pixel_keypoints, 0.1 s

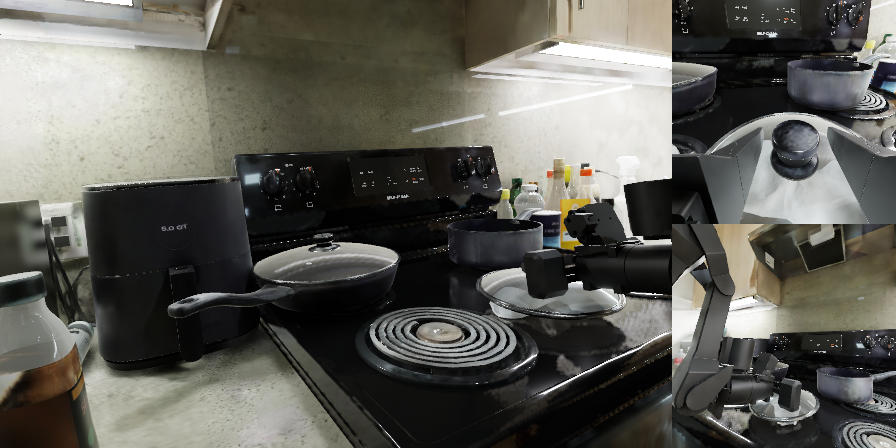R 329 65 575, -26 7 96, 96 -11 27, 60. Camera 219, -7 -99 -13

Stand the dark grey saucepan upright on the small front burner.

R783564499684567498728555501
